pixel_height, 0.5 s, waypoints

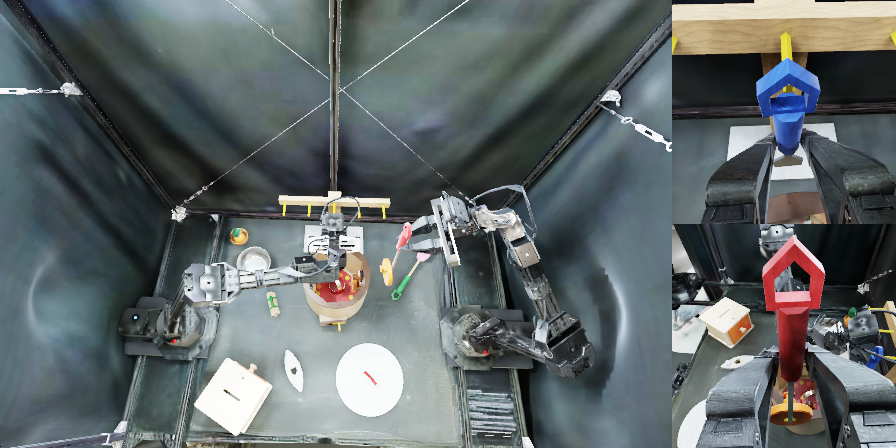R 159 739 318, -94 33 -12, -12 2 99, 17. L 4 1019 486, 2 54 84, 100 -1 -2, 17. Camera 1252, 1 90 44, 100 -1 0

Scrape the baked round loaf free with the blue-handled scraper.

R403243510499500500483 L334230223499500503483
